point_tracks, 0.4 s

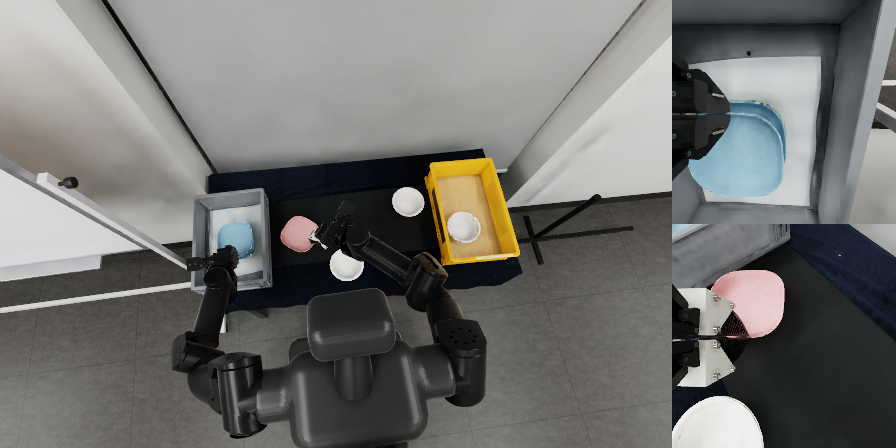R -88 73 1500, -30 16 94, 81 57 16, 2. L -400 127 1456, -4 1 100, -14 -99 1, 2. Camera 1477, -2 -35 -94
0: (322.5, 238.0, 1.387)
1: (312.6, 240.2, 1.498)
2: (316.9, 243.1, 1.502)
10: (228.3, 258.1, 1.336)
11: (235.6, 253.0, 1.456)
12: (236.4, 258.4, 1.456)

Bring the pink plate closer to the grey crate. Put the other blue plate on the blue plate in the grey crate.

0: (322.9, 239.9, 1.403)
1: (310.9, 240.4, 1.513)
2: (319.9, 246.5, 1.520)
10: (229.0, 259.1, 1.351)
11: (235.8, 251.4, 1.471)
12: (237.4, 262.6, 1.470)
